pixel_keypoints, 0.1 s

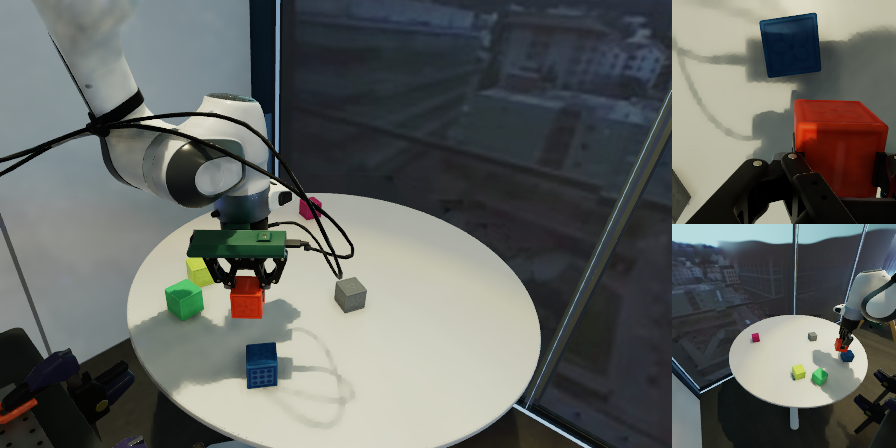R -156 126 687, -7 88 48, -100 -3 -8, 45. Camera 578, 8 -88 -47

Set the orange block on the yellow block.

R399505533409591526395590531
